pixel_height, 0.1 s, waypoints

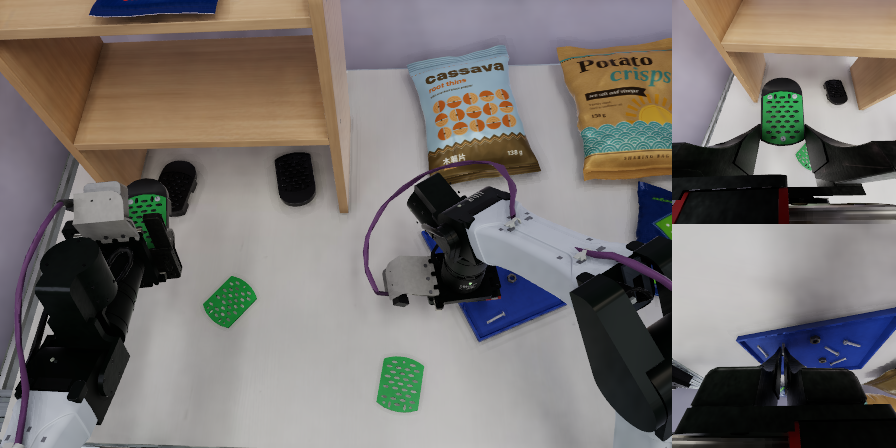R 153 833 302, 1 100 -2, -11 2 99, 3. L -318 672 343, -8 33 94, 100 2 7, 65. Camera 852, -7 88 46, 100 8 0

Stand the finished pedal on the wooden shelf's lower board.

R478295029503490501497 L120206233519504500459
